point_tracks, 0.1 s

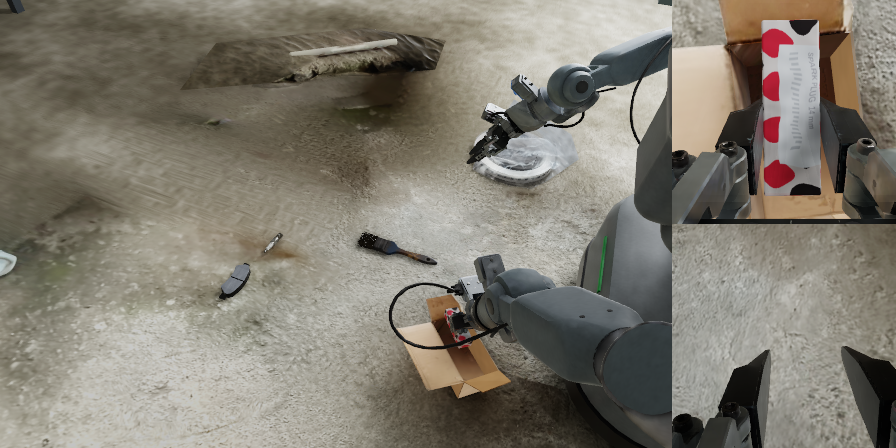R 355 -177 1294, -54 43 73, 34 -68 65, 40. L 255 214 1027, -9 34 94, 98 -15 15, 28. Camera 993, 0 -70 -72
0: (507.8, 130.7, 1.207)
1: (469.7, 163.4, 1.275)
2: (473.3, 149.9, 1.314)
10: (479.9, 317.9, 0.914)
11: (469.5, 325.1, 1.030)
12: (448.0, 329.3, 1.023)

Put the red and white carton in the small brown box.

0: (507.8, 130.6, 1.208)
1: (469.7, 163.3, 1.275)
2: (473.3, 149.8, 1.314)
10: (476.0, 329.9, 0.938)
11: (465.6, 336.2, 1.053)
12: (446.2, 340.1, 1.047)
